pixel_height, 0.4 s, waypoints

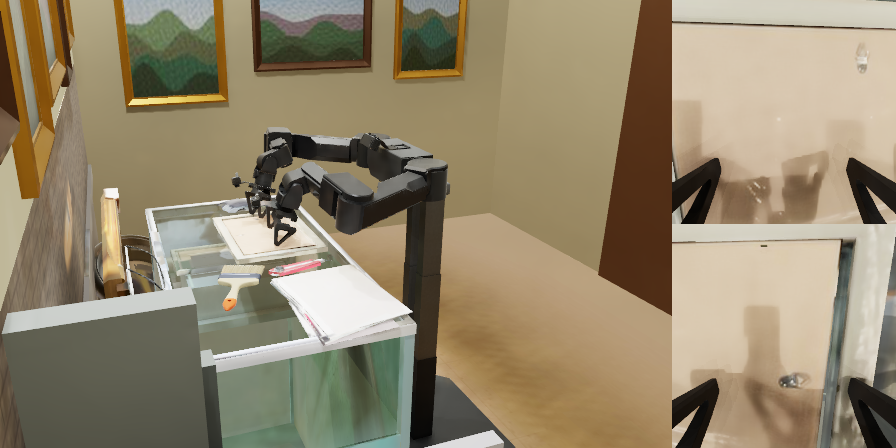R -262 676 1958, -21 93 -29, -41 18 89, 100. L -186 673 1758, -37 93 7, -29 -19 94, 99. Base. Camera 714, 0 34 94, 100 0 0

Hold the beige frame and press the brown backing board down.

R258215030500499498499 L275234036500501498499 B500500500
